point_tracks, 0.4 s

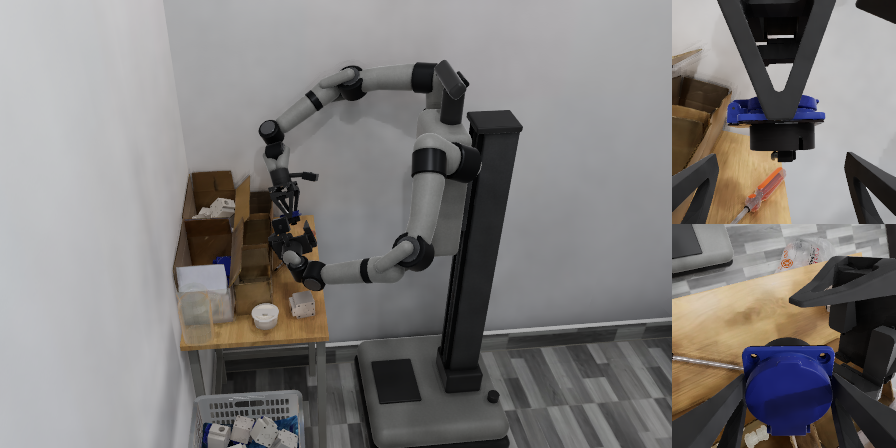R -133 -31 1915, 27 96 4, -18 10 -98, 49. L -125 11 1903, -1 -64 77, 95 -25 -19, 81. Camera 1247, 0 -83 -56
0: (279.9, 174.5, 1.910)
1: (293.8, 212.7, 1.949)
2: (288.0, 214.6, 1.881)
10: (291.9, 255.2, 1.811)
11: (309.7, 223.5, 1.894)
12: (277.6, 232.0, 1.913)

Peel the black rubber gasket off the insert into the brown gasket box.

0: (279.9, 174.6, 1.910)
1: (292.1, 213.3, 1.929)
2: (289.8, 214.1, 1.902)
10: (291.7, 257.1, 1.816)
11: (308.8, 223.0, 1.892)
12: (276.5, 231.4, 1.912)
